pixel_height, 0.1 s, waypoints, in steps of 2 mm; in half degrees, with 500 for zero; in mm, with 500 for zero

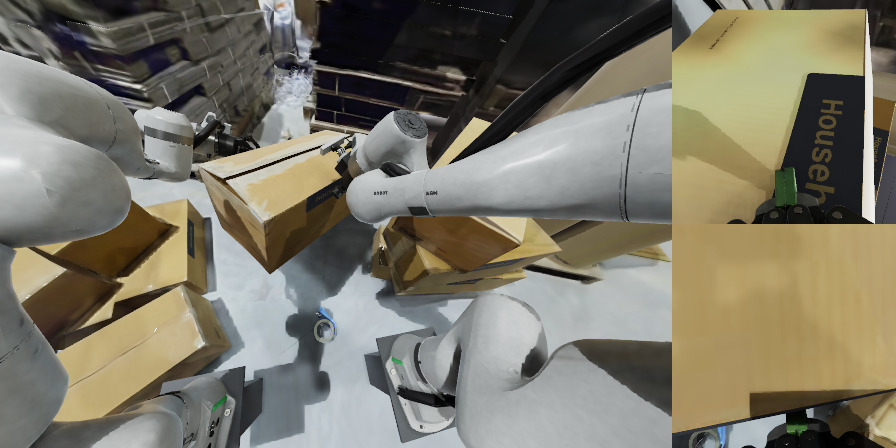R 55 467 448, -26 90 35, 64 -10 76, 0. L -217 473 611, 86 44 27, 32 -87 38, 0. Camera 1163, 8 82 56, 100 -9 0

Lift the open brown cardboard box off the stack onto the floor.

R328205324503499503500 L268171320497504501499
